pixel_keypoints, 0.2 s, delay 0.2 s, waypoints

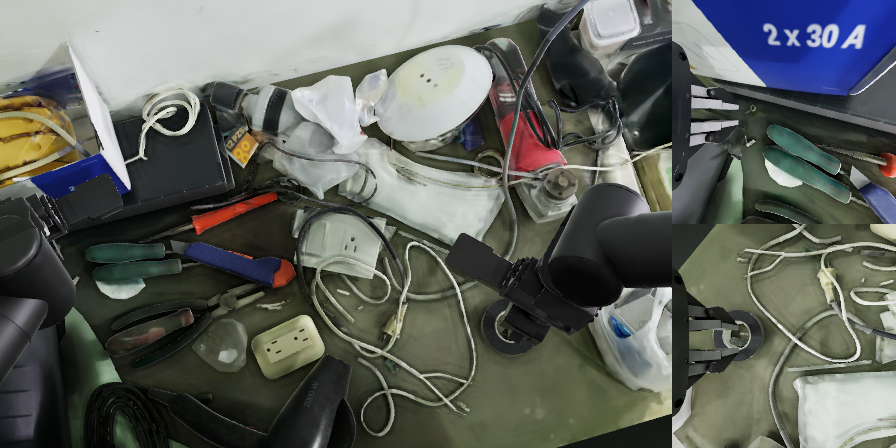R 250 131 1152, 0 27 96, 51 -83 23, 25. L -410 42 1167, -17 19 97, 49 87 -8, 15. Camera 1199, 0 -26 -96

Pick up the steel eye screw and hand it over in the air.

R700619500672664500689619500 L192516511210555510201526510
